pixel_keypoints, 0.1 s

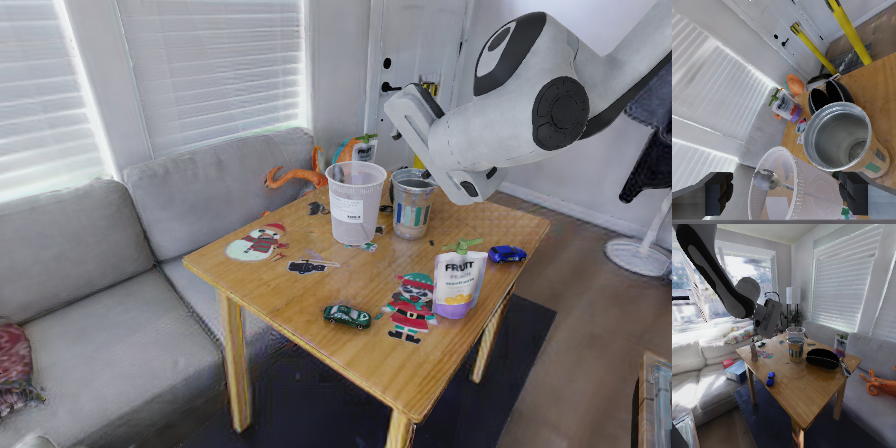R 131 -117 649, -33 -2 94, 63 74 24, 75. Camera 431, 1 -86 -52

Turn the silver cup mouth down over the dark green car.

R643376526567373500611409528
